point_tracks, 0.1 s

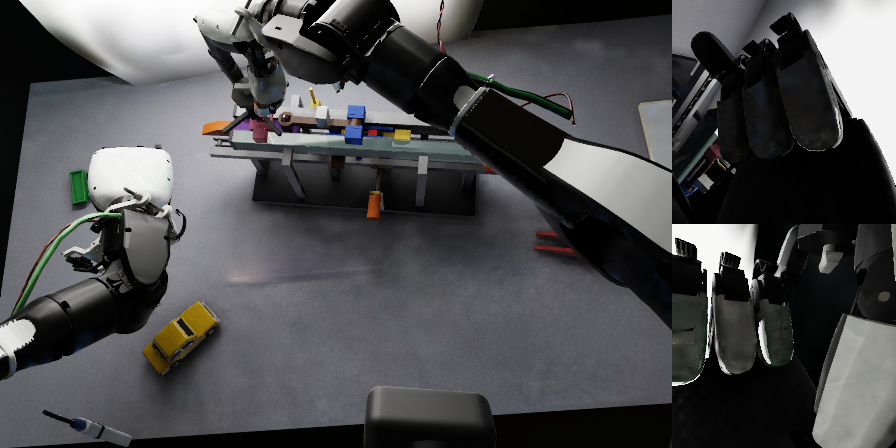R -104 -164 705, -51 68 52, 62 71 -32, 38, tips 48 105 70, 50 42 75, 23 76 8, 36 74 -7, 49 74 -22. L -236 -16 780, 33 11 94, -25 -95 20, 29, tips 27 -107 64, 26 -52 66, 13 -81 2, 28 -79 -10, 44 -78 -23. Camera 852, -11 -29 -95
0: (297.6, 3.8, 0.642)
1: (237.5, 75.4, 0.714)
2: (264.9, 105.7, 0.695)
3: (0.048, 0.105, 0.070)
4: (0.050, 0.042, 0.075)
5: (0.023, 0.076, 0.008)
6: (0.036, 0.074, -0.007)
7: (0.049, 0.074, -0.022)
10: (98.2, 198.3, 0.668)
11: (158.1, 194.8, 0.785)
12: (165.0, 229.1, 0.775)
13: (0.027, -0.107, 0.064)
14: (0.026, -0.052, 0.066)
15: (0.013, -0.081, 0.002)
16: (0.028, -0.079, -0.010)
17: (0.044, -0.078, -0.023)

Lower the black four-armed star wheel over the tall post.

0: (299.1, 8.9, 0.650)
1: (248.0, 88.7, 0.716)
2: (257.3, 99.0, 0.709)
10: (98.2, 198.4, 0.668)
11: (157.8, 192.8, 0.786)
12: (165.5, 231.3, 0.775)
14: (0.026, -0.053, 0.066)
